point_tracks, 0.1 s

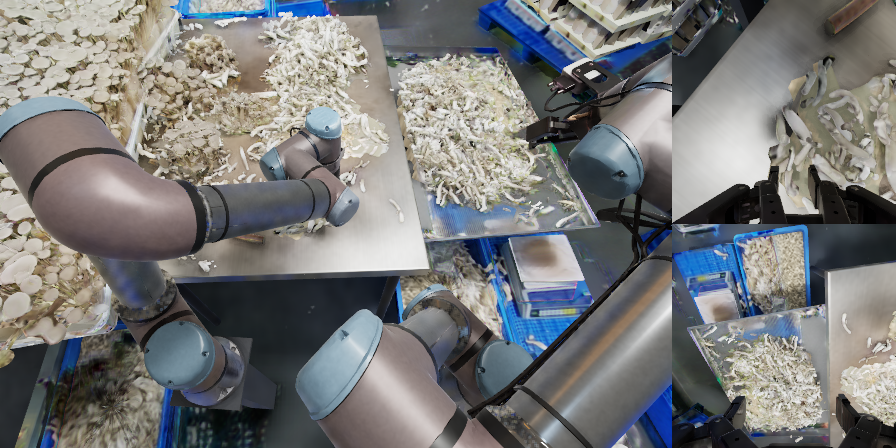R 405 -148 665, 4 4 100, -100 -7 5, 88. L -28 -58 1018, 0 50 87, -65 -66 38, 32. Camera 931, 0 -50 -87
0: (600.1, 123.5, 0.546)
1: (585.3, 146.0, 0.663)
2: (525.6, 142.3, 0.668)
10: (325.1, 177.3, 0.914)
11: (320.3, 197.6, 1.028)
12: (332.1, 209.3, 1.008)

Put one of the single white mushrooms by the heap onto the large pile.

10: (327.2, 179.0, 0.922)
11: (322.3, 199.0, 1.035)
12: (333.7, 210.6, 1.016)
